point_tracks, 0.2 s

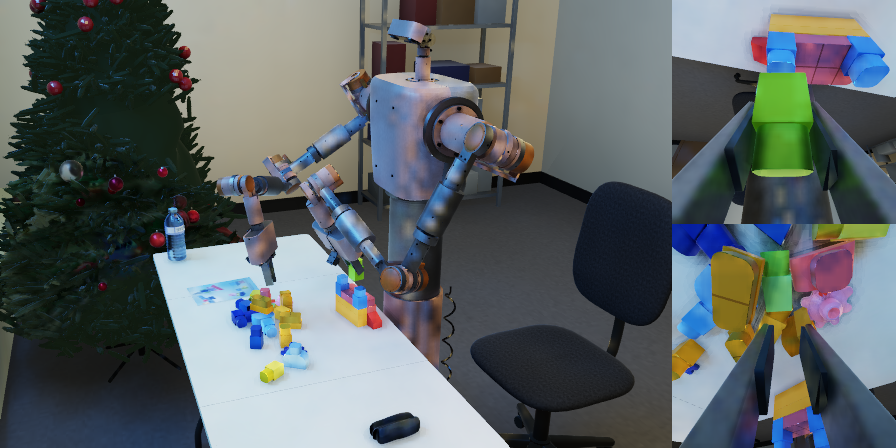R -190 161 1991, 19 94 29, 24 -33 91, 17. L 54 120 1898, 43 70 57, -56 -29 78, 30. Camera 945, 0 -94 -34
0: (261.2, 241.1, 1.957)
1: (268.4, 282.1, 1.974)
2: (272.5, 277.0, 2.008)
10: (336.7, 237.7, 1.830)
11: (350.3, 264.4, 1.918)
12: (360.7, 270.5, 1.879)

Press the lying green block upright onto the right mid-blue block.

0: (252.5, 242.8, 1.952)
1: (260.7, 283.7, 1.971)
2: (264.2, 278.4, 2.005)
10: (339.4, 242.1, 1.846)
11: (355.0, 269.7, 1.926)
12: (362.1, 274.2, 1.897)
